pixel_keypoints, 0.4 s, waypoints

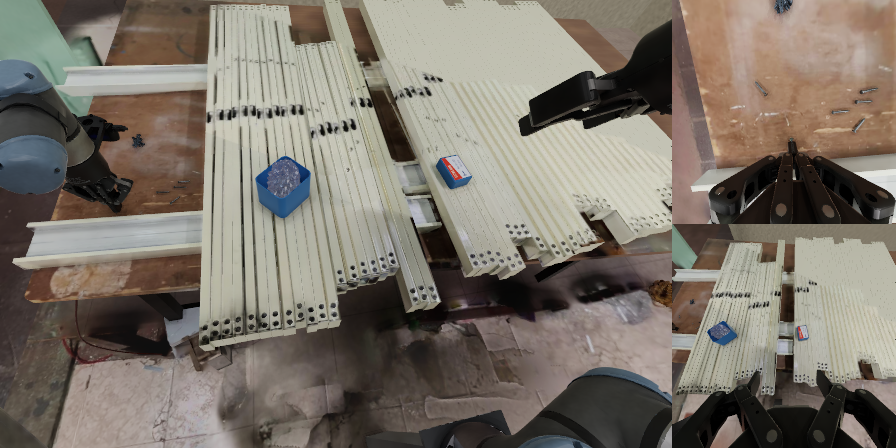R 263 -120 391, -17 8 98, 97 -14 18, 87. L -490 -40 718, -10 53 84, 99 2 10, 3. Camera 657, 10 -53 -84

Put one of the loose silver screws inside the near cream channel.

L204435357249492378240492379
